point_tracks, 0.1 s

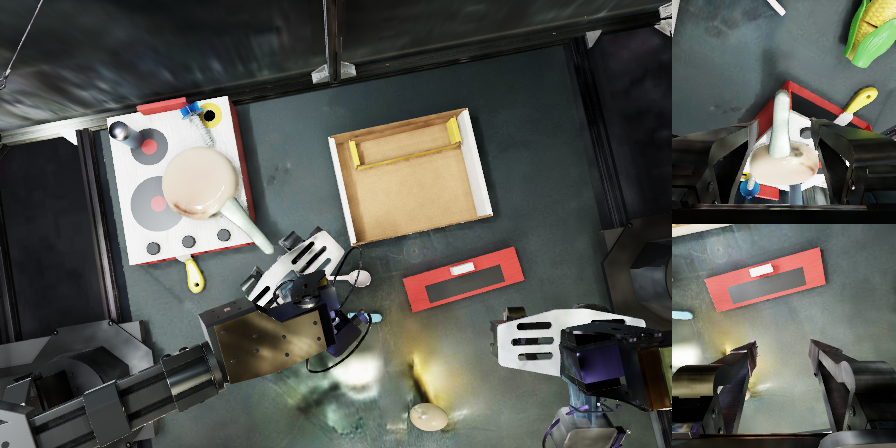R 239 117 562, 1 4 100, 100 -3 -1, 41. L -90 49 642, -29 -20 94, -70 71 -7, 41. Camera 767, 0 -7 -100
0: (579.8, 339.2, 0.442)
1: (504.5, 319.3, 0.562)
2: (553.6, 317.9, 0.561)
10: (288.7, 286.9, 0.530)
11: (256.9, 274.4, 0.640)
12: (287.6, 243.4, 0.644)

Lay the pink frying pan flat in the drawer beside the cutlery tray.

0: (579.6, 339.2, 0.442)
1: (504.7, 319.2, 0.562)
2: (553.4, 318.0, 0.561)
10: (281.4, 278.7, 0.554)
11: (251.6, 268.2, 0.664)
12: (281.8, 238.0, 0.668)
